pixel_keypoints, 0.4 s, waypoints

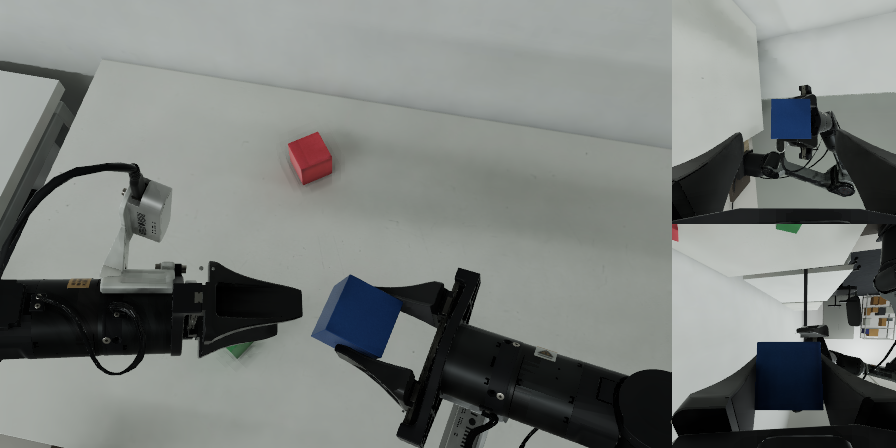R 24 84 463, -89 -25 39, -40 83 -38, 48. L -53 73 448, 96 3 29, 29 -30 -91, 89. Camera 750, 0 -41 -91

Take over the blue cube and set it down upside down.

R670721502533626482523664518 L323640513492619510461648509
